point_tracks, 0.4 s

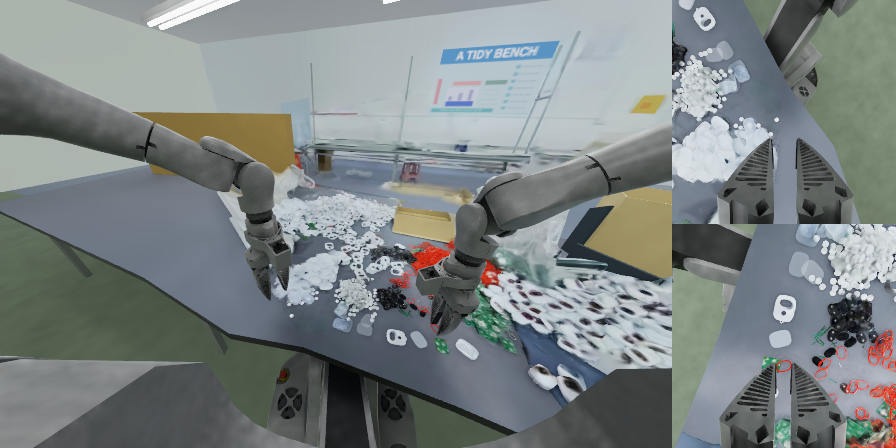R 287 286 540, -1 88 48, -5 -48 87, 26. L -175 194 565, -1 87 50, -73 33 -59, 42. Base. Camera 561, 1 -87 -50
0: (451.1, 296.2, 0.482)
1: (442.8, 334.1, 0.519)
2: (434.2, 318.4, 0.560)
10: (269.3, 258.3, 0.505)
11: (266.2, 296.0, 0.546)
12: (285.5, 284.7, 0.583)
base: (0.000, 0.000, 0.000)

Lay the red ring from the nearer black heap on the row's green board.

0: (459.9, 310.7, 0.464)
1: (449.3, 347.7, 0.504)
2: (441.6, 331.9, 0.541)
10: (269.4, 258.2, 0.505)
11: (266.0, 296.0, 0.546)
12: (285.6, 284.6, 0.583)
